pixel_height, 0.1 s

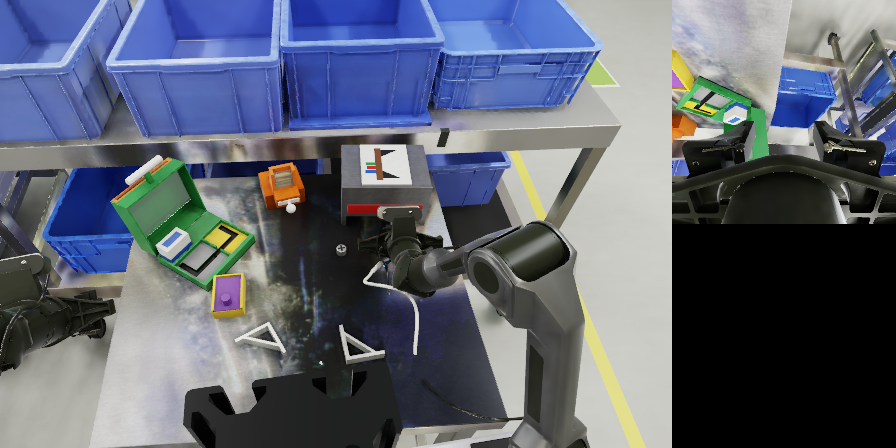R 124 718 604, -3 49 87, -100 0 -4, 8. L -388 578 331, -17 76 62, -97 0 -26, 63. Camera 739, 0 76 66, 100 0 0

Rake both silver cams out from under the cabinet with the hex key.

R385224031502499501492 L069312161500500500499
